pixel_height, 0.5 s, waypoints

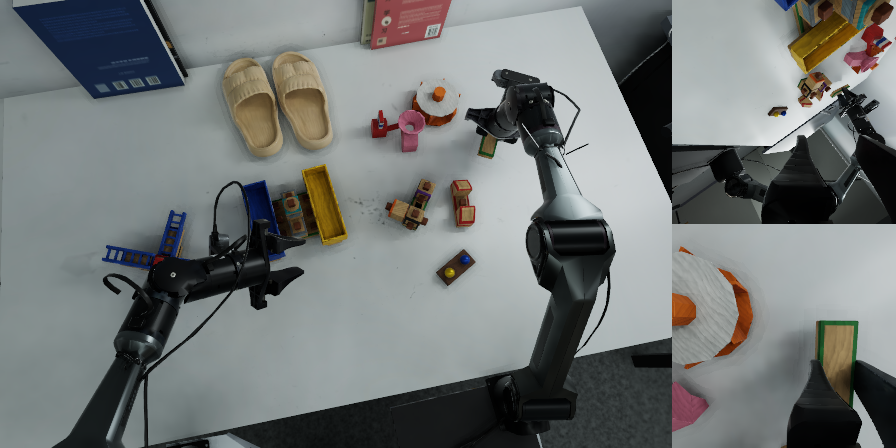R 334 875 470, 9 97 24, 95 -1 -32, 31. L -64 750 173, 73 60 33, 8 -55 83, 47. Camera 930, 0 96 29, 100 0 0

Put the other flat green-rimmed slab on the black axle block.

R444159102503507502487 L295256180500500500501
